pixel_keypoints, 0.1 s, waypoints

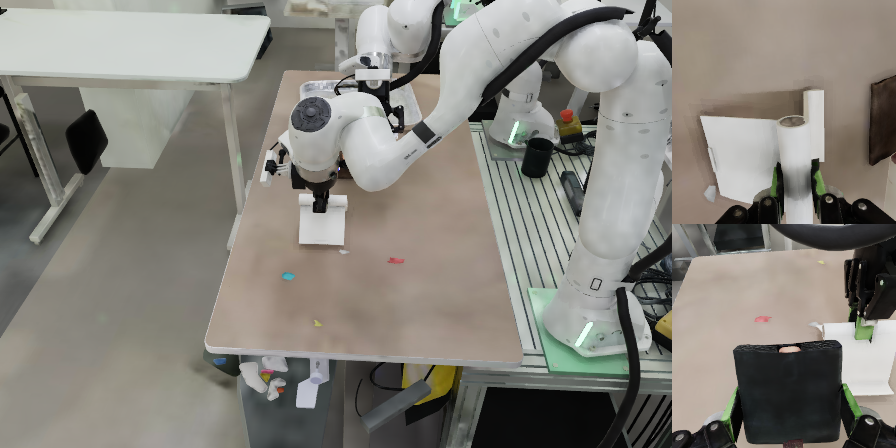R 82 -173 1313, -4 98 -21, -100 -3 3, 82. L -29 -55 1276, 3 38 92, 5 -92 38, 26. Camera 869, 0 -77 -64

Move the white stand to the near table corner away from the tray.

R537316500549389501522387499 L486414488488446485488458493
